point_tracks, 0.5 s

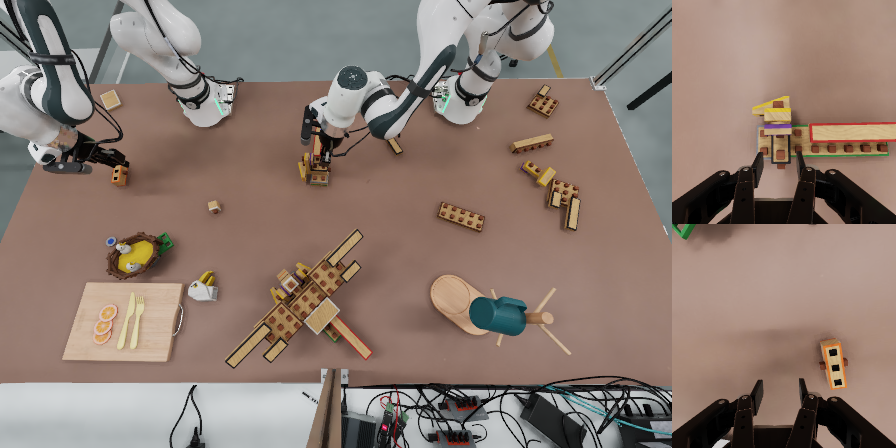R -749 -207 943, 10 19 98, -99 -3 10, 48. L -46 -230 958, -24 32 92, 9 -93 35, 44. Camera 939, -2 -34 -94
0: (84.8, 148.2, 0.825)
1: (128.5, 164.1, 0.939)
2: (110.4, 164.0, 0.946)
10: (330.6, 137.8, 0.848)
11: (323.8, 150.9, 0.969)
12: (322.0, 166.4, 0.947)

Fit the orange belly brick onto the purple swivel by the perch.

0: (74.0, 148.9, 0.850)
1: (116.0, 161.0, 0.970)
2: (96.9, 163.0, 0.969)
10: (330.7, 137.8, 0.848)
11: (323.9, 150.9, 0.969)
12: (322.0, 166.4, 0.946)
